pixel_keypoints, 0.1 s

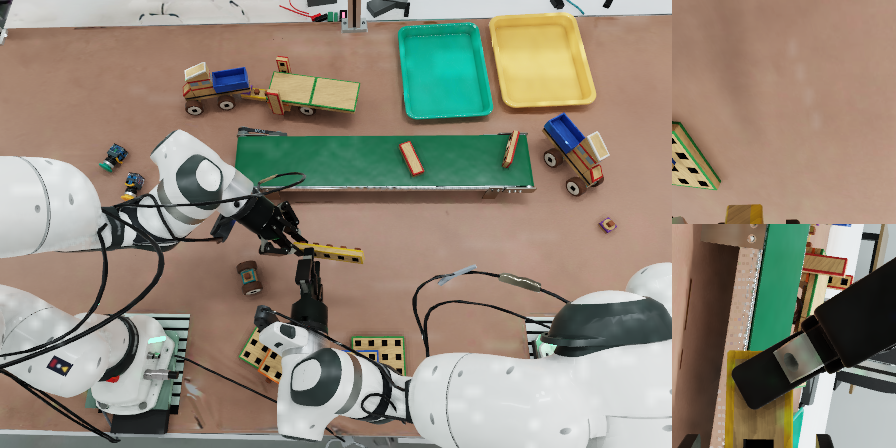R -52 76 870, 1 -80 61, -18 -60 -78, 54. L -80 51 894, 64 56 53, 25 -80 54, 27. Camera 1024, -4 -31 -95

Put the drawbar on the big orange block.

R472621507478558505470532505 L425488500466528492463539508
